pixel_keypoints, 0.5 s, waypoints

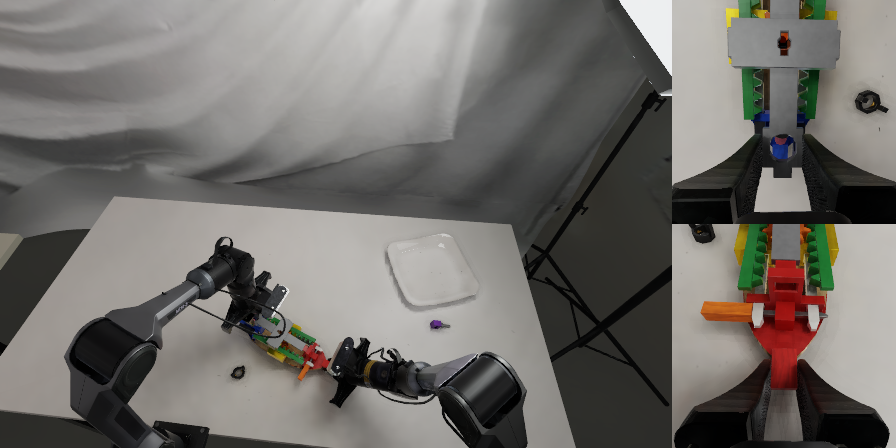R -13 348 866, -67 17 72, 45 -68 58, 18. L -200 223 868, 3 68 74, -44 67 -60, 30. Camera 919, 3 -64 -77

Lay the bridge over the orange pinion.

R530722500492719505497706495 L412600499418650503427631495
